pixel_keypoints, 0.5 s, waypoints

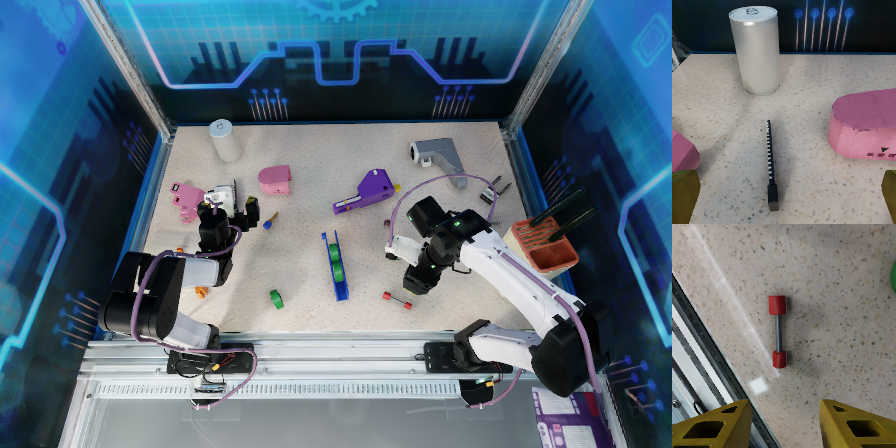R 180 128 872, -22 50 84, 46 -71 54, 33. L -277 -60 1002, -5 -68 73, 100 -6 2, 93. Camera 951, -2 -49 -87

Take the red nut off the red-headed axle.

R603593546578625552584601543 L390513500
